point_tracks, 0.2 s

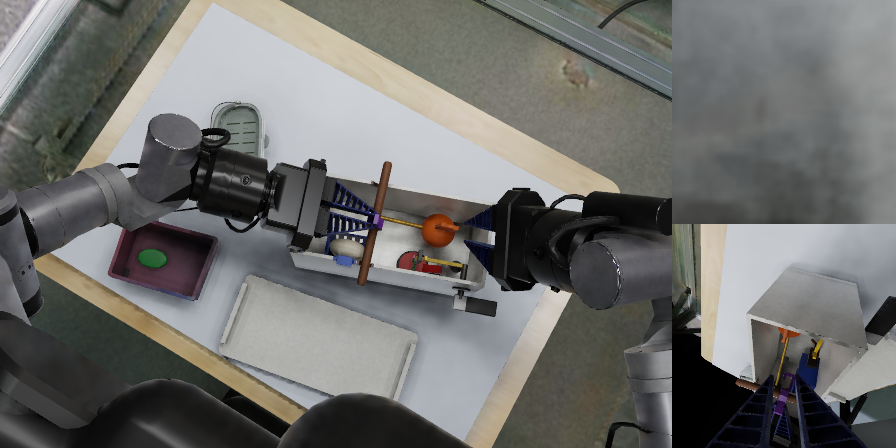R 180 12 952, -35 -12 93, -3 99 12, 23. L 48 -5 976, 92 24 29, 18 -96 21, 13. Camera 1125, 0 -20 -98
0: (525.8, 246.5, 0.840)
1: (472.9, 216.9, 0.949)
2: (471.2, 249.2, 0.954)
10: (287.6, 197.9, 0.941)
11: (373.2, 208.3, 0.979)
12: (368.9, 232.0, 0.973)

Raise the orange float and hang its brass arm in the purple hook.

0: (527.6, 246.1, 0.844)
1: (476.0, 216.2, 0.954)
2: (472.9, 249.3, 0.958)
10: (286.5, 197.5, 0.944)
11: (370.6, 211.8, 0.983)
12: (368.2, 225.9, 0.979)
